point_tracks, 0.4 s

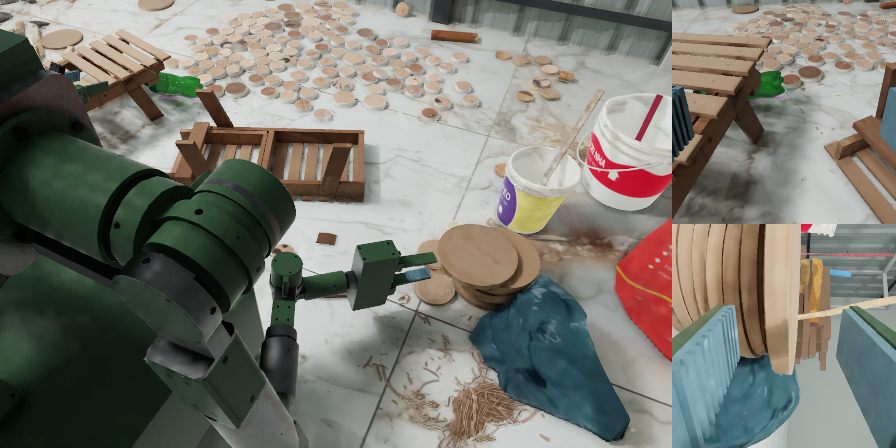R 177 84 975, 95 -14 27, 11 -68 -73, 43. L -584 -336 1166, 43 -41 81, 89 36 -29, 86. Camera 910, 0 -66 -75
0: (369.0, 277.0, 0.942)
1: (422.0, 276.0, 0.998)
2: (429.7, 256.3, 0.952)
10: (42.2, 91.2, 1.069)
11: (105.2, 87.8, 1.151)
12: (72.0, 75.5, 1.182)

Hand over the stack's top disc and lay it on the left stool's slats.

0: (387.1, 278.1, 0.968)
1: (440.8, 272.0, 1.013)
2: (445.4, 255.1, 0.971)
10: (42.2, 91.3, 1.069)
11: (105.2, 87.8, 1.151)
12: (72.0, 75.6, 1.182)
